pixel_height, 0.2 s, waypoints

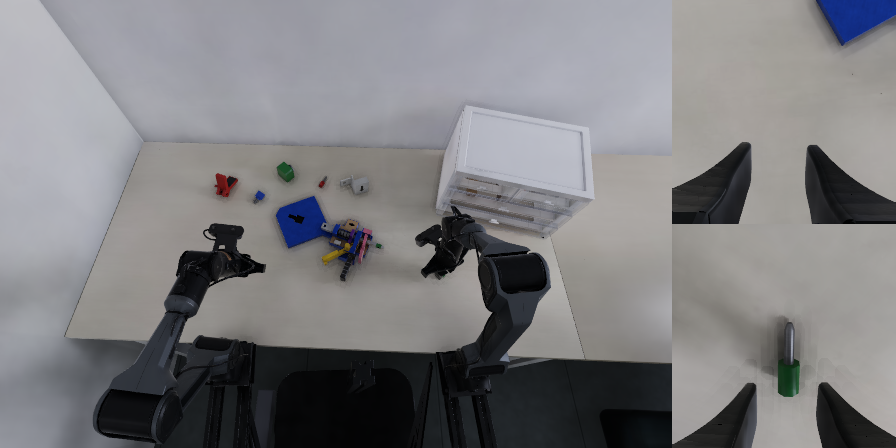R 302 960 339, 9 98 -16, 86 1 51, 32. L -251 828 316, 6 92 38, 99 0 -15, 29. Camera 992, -1 89 46, 100 1 0

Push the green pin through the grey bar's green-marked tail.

R443273021501502500501 L241263164500500500499
